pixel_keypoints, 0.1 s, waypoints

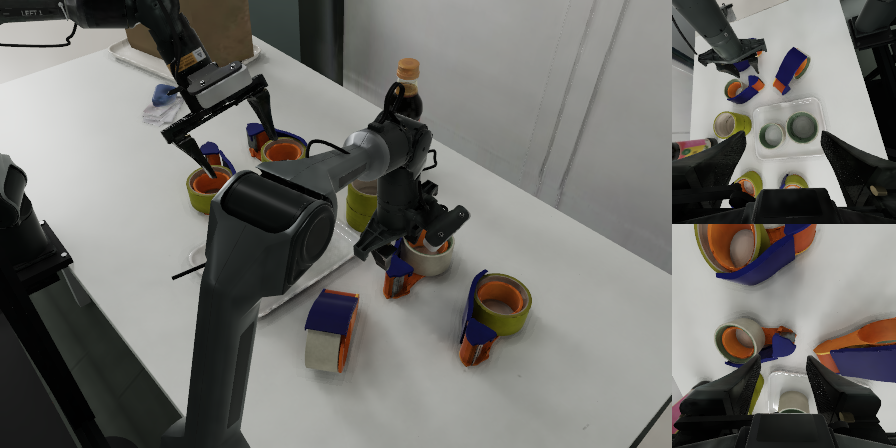R 92 37 896, 6 63 77, -69 58 -43, 58. L -140 -107 863, 44 82 37, -81 54 -23, 99. Camera 749, 0 -73 -69

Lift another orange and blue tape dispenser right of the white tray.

R563456500578514498547557501 L361279499369424499440359500
